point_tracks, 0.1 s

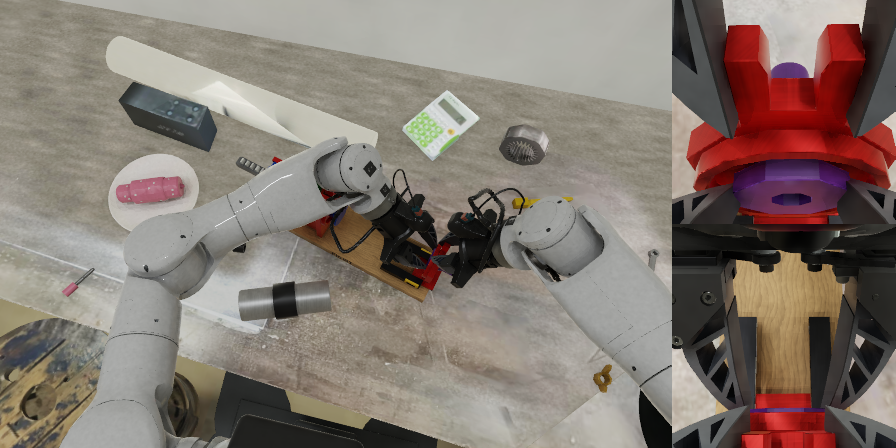R 198 52 851, -44 11 89, 49 -80 34, 32. L 178 61 905, 62 59 52, -48 81 -34, 50. Camera 965, 0 -39 -92
0: (493.6, 248.5, 0.744)
1: (439.0, 264.6, 0.842)
2: (450.7, 241.2, 0.860)
10: (393.0, 218.6, 0.843)
11: (420.1, 270.6, 0.893)
12: (435.1, 240.7, 0.917)

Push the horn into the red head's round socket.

0: (493.6, 248.6, 0.744)
1: (442.7, 257.3, 0.848)
2: (447.2, 248.3, 0.855)
10: (391.3, 217.9, 0.843)
11: (418.4, 269.8, 0.893)
12: (433.3, 240.5, 0.916)
